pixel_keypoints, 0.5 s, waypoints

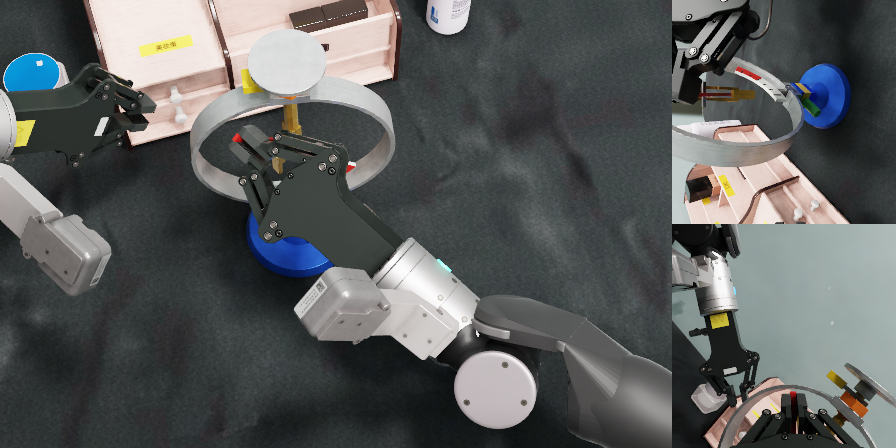R -67 -62 762, -74 -67 6, 61 -70 -37, 5. L -168 -95 873, 63 -15 76, -45 73 52, 12. Camera 860, 0 -45 -89

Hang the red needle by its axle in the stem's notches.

R538538517415395516430366519 L185350500298359501313309499
